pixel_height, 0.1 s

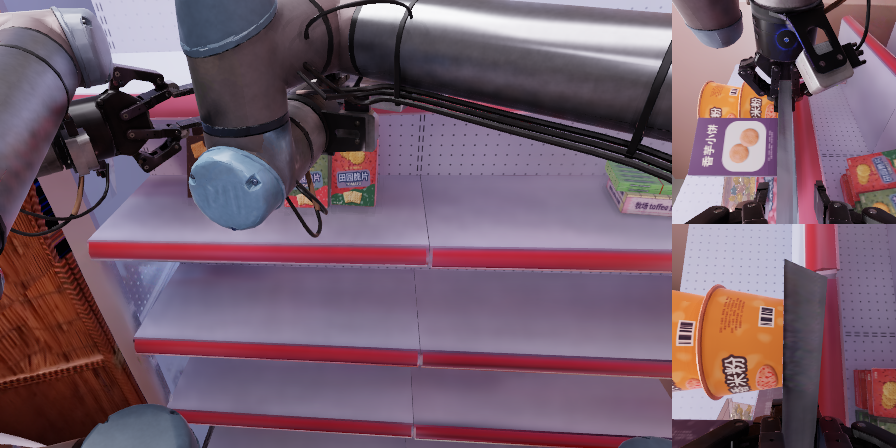R -3 176 619, 30 0 95, 0 100 0, 23. L -202 181 585, 82 0 58, 0 100 0, 39. Camera 790, -3 55 84, 100 5 0

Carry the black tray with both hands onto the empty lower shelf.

R353088614500495500477 L194106609500500500499
